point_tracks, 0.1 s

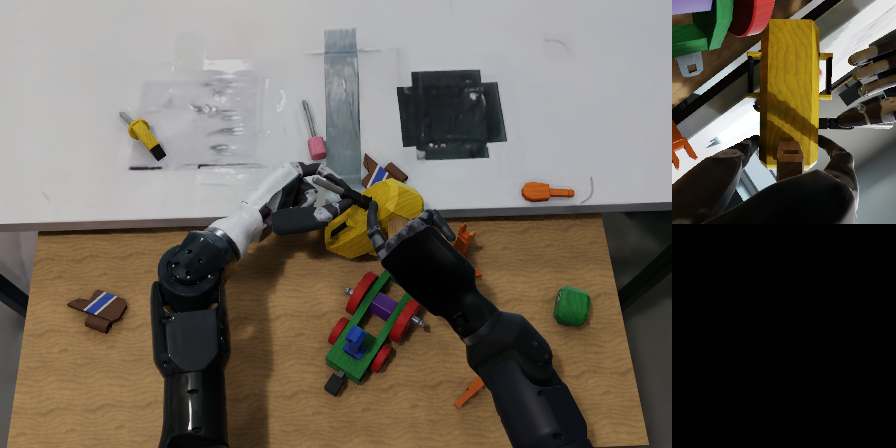R 77 -9 919, -15 -70 70, -81 -32 -49, 56, tips 0 94 172, 1 166 187, -13 98 116, -31 103 119, -51 105 116. L 16 -35 910, 99 -12 -10, -5 -85 53, 11, tips 37 97 172, 37 129 181, 37 94 119, 53 96 115, 70 102 112. Camera 905, 0 -42 -91
0: (418.8, 289.6, 0.835)
1: (420.0, 226.8, 0.938)
2: (373.6, 207.3, 0.901)
3: (0.000, 0.094, 0.172)
4: (0.001, 0.166, 0.187)
5: (-0.013, 0.098, 0.116)
6: (-0.031, 0.103, 0.119)
7: (-0.051, 0.105, 0.116)
10: (255.0, 207.6, 0.922)
11: (348.3, 185.5, 0.918)
12: (349.8, 205.9, 0.902)
13: (0.037, 0.097, 0.172)
14: (0.037, 0.129, 0.181)
15: (0.037, 0.094, 0.119)
16: (0.053, 0.096, 0.115)
17: (0.070, 0.102, 0.112)

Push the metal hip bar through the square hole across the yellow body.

0: (418.9, 289.6, 0.835)
1: (406.6, 221.1, 0.927)
2: (387.9, 213.2, 0.912)
3: (0.000, 0.093, 0.172)
4: (0.001, 0.165, 0.187)
10: (259.6, 209.3, 0.925)
11: (353.0, 191.3, 0.919)
12: (353.9, 204.5, 0.908)
13: (0.037, 0.096, 0.172)
14: (0.037, 0.129, 0.182)
17: (0.070, 0.102, 0.111)
